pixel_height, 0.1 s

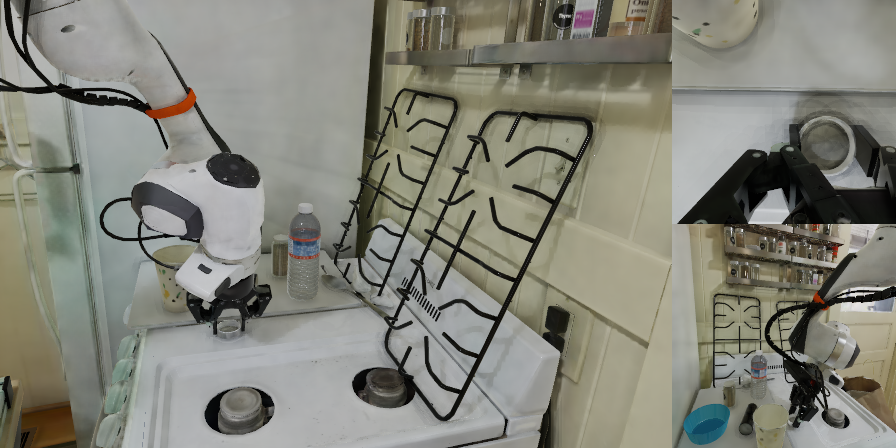R -169 445 722, -13 91 38, 95 1 30, 44. Camera 460, 2 32 95, 100 -5 0

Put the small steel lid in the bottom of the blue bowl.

R227310047500501499460
